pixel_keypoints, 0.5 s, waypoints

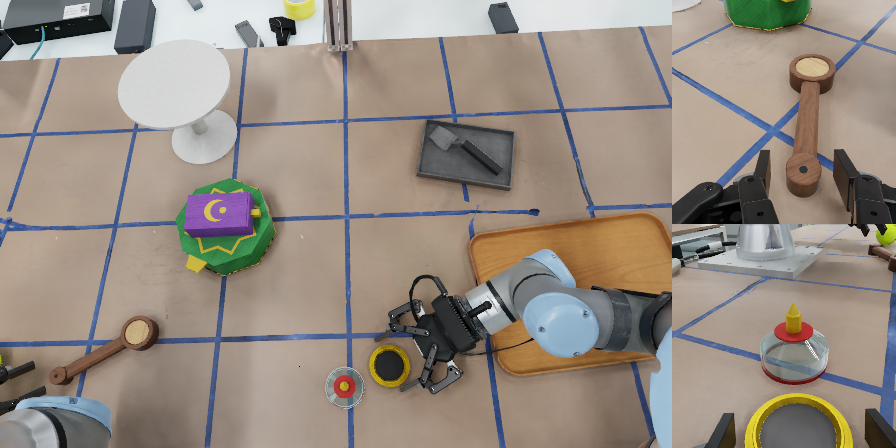R 91 242 743, -80 55 25, -44 -81 39, 84. L -507 261 724, 69 -27 66, 61 71 -35, 45. Camera 796, -5 -41 -91

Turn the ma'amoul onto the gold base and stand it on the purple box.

R611661500563745506540678494 L123793500206754501193710499
